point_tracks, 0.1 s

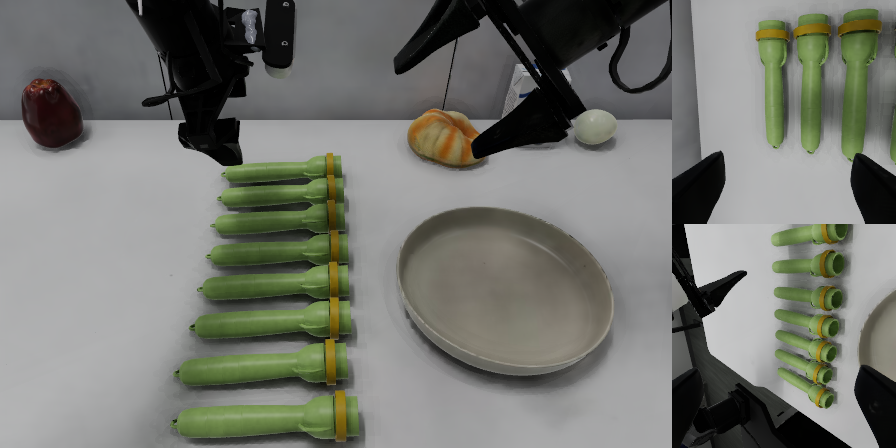R 92 -98 431, -74 49 47, 68 54 50, 99. L -107 -106 550, 13 42 90, 3 90 -43, 78. Camera 429, 1 -73 -68
0: (591.8, 1.0, 0.375)
1: (404.1, 50.6, 0.402)
2: (488.4, 147.5, 0.461)
10: (188.5, 34.9, 0.443)
11: (229.9, 161.7, 0.529)
12: (235.1, 83.5, 0.571)

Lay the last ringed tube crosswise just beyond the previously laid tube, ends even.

done
